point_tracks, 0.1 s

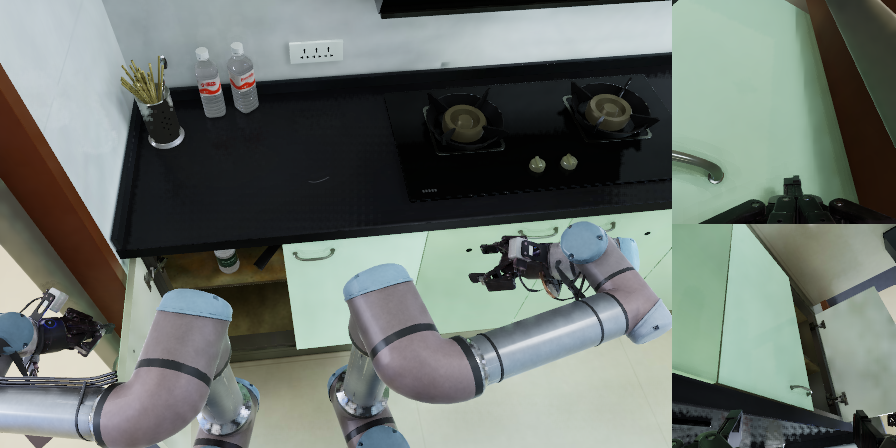R 313 88 1217, -77 8 63, -45 64 -63, 88. L -527 241 1254, 60 4 80, -59 -65 48, 0. Camera 1083, 0 -59 -80
0: (528.7, 261.6, 1.141)
1: (482.2, 247.5, 1.251)
2: (468.3, 280.2, 1.183)
10: (55.4, 334.3, 1.158)
11: (106.3, 325.0, 1.259)
12: (109.7, 331.4, 1.249)

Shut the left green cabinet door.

10: (67.6, 332.3, 1.166)
11: (116.4, 323.4, 1.268)
12: (120.0, 329.6, 1.259)
